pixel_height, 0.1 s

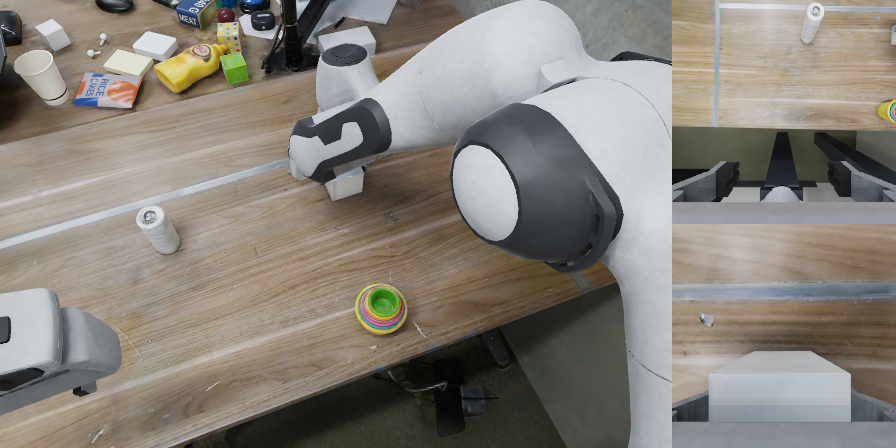R 12 714 558, 0 100 -1, 93 0 36, 78. L -289 452 76, 2 100 -3, 93 -1 36, 78. Camera 752, 0 85 52, 100 0 0

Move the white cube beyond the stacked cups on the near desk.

R342165063501500500501
